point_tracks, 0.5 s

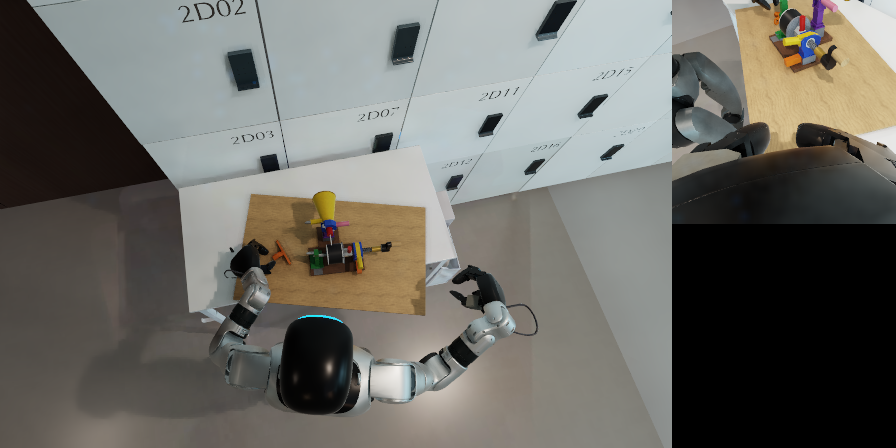R 301 161 1039, -79 1 61, 30 -86 41, 20, tips -26 72 134, -26 98 126, -55 42 57. L -194 97 1185, 57 -6 82, -51 -81 29, 25, tips 26 65 128, 31 99 127, 56 43 50. Camera 1181, 1 -36 -93
0: (504.3, 292.0, 0.967)
1: (453.4, 294.9, 1.031)
2: (456.3, 280.2, 1.048)
3: (-0.026, 0.072, 0.134)
4: (-0.026, 0.098, 0.126)
5: (-0.055, 0.042, 0.057)
10: (236.9, 263.4, 1.086)
11: (265.2, 251.3, 1.191)
12: (272.3, 264.2, 1.178)
13: (0.026, 0.065, 0.128)
14: (0.031, 0.099, 0.127)
15: (0.056, 0.043, 0.050)

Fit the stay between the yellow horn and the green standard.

0: (504.2, 291.9, 0.966)
1: (453.2, 296.1, 1.030)
2: (456.6, 279.1, 1.049)
4: (-0.026, 0.097, 0.126)
10: (240.9, 262.8, 1.100)
11: (268.0, 249.9, 1.206)
12: (276.1, 264.4, 1.191)
